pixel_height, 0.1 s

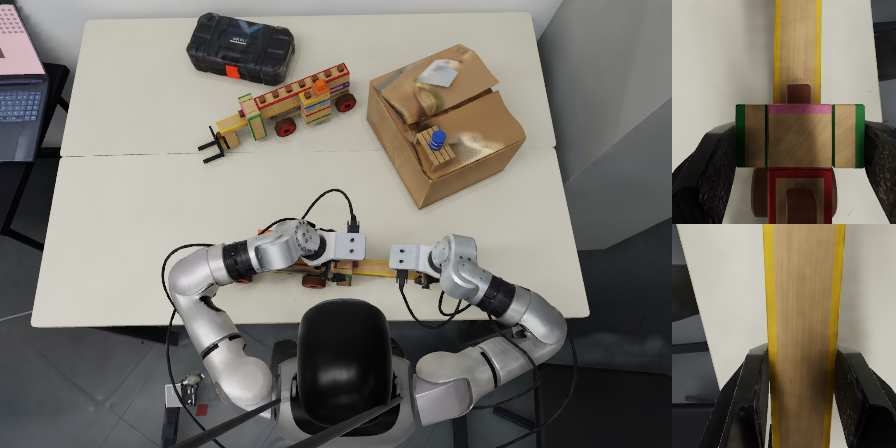R 157 954 217, -23 97 1, 9 1 100, 31. L 6 918 231, 51 86 -5, -8 0 -100, 63. Camera 1034, -1 95 32, 100 1 0

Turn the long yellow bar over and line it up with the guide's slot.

R418272079501499500469 L345261116500500500460
